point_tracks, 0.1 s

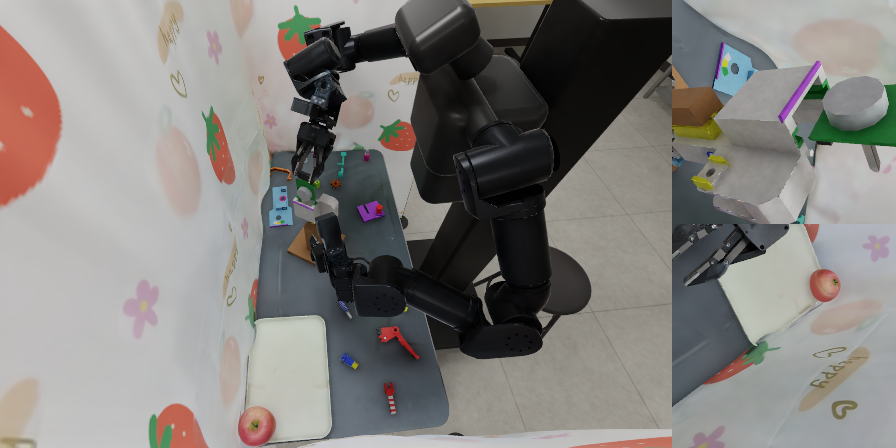R -79 -127 804, -32 92 22, -89 -38 26, 38. L -43 42 862, -30 -37 88, 94 -29 20, 24. Camera 956, 0 -56 -83
0: (319.9, 127.9, 0.778)
1: (315.1, 178.1, 0.797)
2: (295.5, 170.5, 0.812)
10: (333.0, 259.9, 0.757)
11: (327.8, 237.1, 0.867)
12: (312.7, 241.8, 0.858)

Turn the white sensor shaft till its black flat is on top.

0: (319.7, 128.9, 0.781)
1: (308.3, 176.3, 0.804)
2: (301.6, 173.7, 0.809)
10: (333.1, 259.9, 0.757)
11: (327.9, 237.1, 0.867)
12: (312.8, 241.8, 0.858)
